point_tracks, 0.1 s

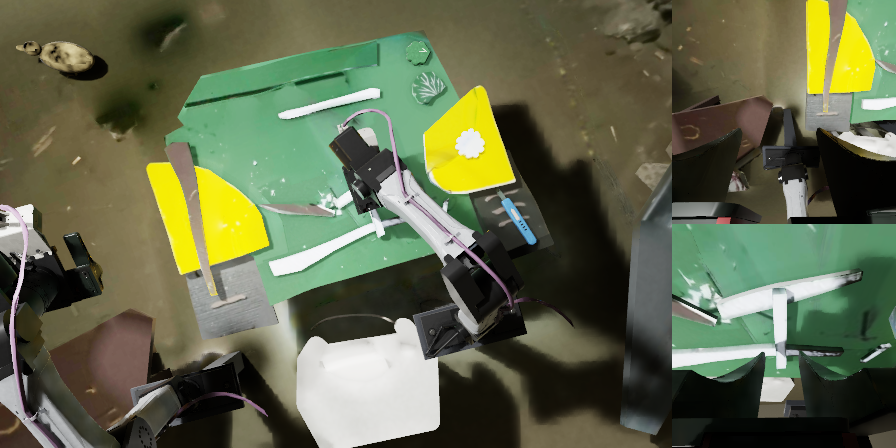R 78 -45 1160, -2 1 100, 95 -32 2, 37. L -429 82 892, -11 -38 92, 97 -25 1, 86. Camera 1210, -1 -9 -100
0: (378.7, 199.4, 1.040)
1: (360.2, 206.8, 1.160)
2: (386.1, 198.0, 1.161)
10: (41.8, 314.8, 0.781)
11: (101.7, 266.8, 0.892)
12: (37.7, 283.6, 0.891)

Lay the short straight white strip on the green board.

0: (377.9, 200.1, 1.046)
1: (359.9, 207.2, 1.165)
2: (385.9, 198.3, 1.166)
10: (41.8, 314.8, 0.782)
11: (102.1, 266.7, 0.892)
12: (37.4, 283.7, 0.891)
